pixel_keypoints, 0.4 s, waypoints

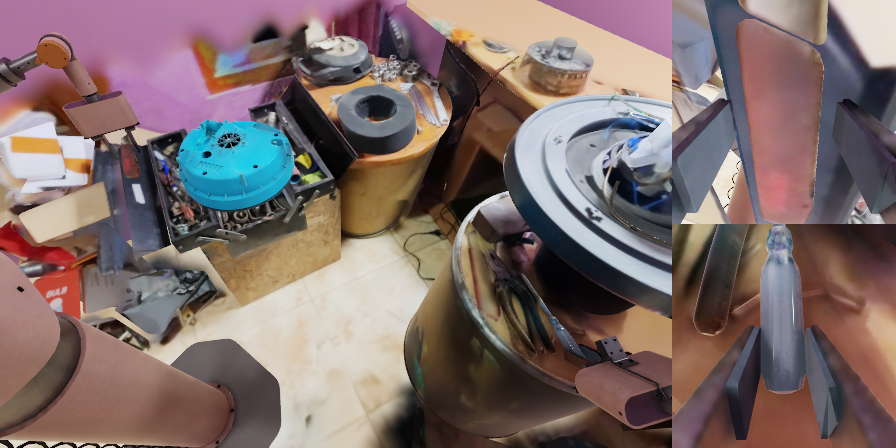R 444 239 598, -7 0 100, 97 -24 7, 22. L -623 -217 969, 9 69 72, 90 -37 25, 52. Camera 653, -2 -58 -82

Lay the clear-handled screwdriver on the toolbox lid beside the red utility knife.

R826746395745695418756690416 L254304433293362438268372440
